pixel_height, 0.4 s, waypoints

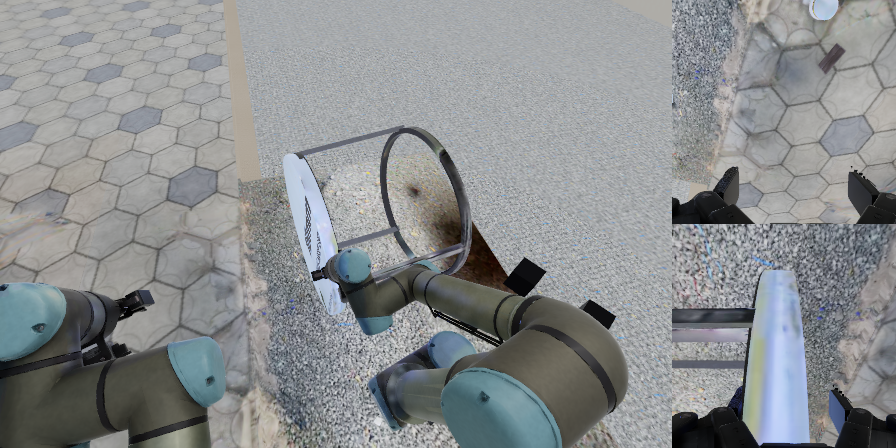R -15 883 538, -18 86 48, -94 -1 -34, 68. L -408 594 260, -27 88 39, -84 -2 -55, 88. Camera 1321, 0 77 63, 100 0 0

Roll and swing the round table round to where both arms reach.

R328271439500503500499
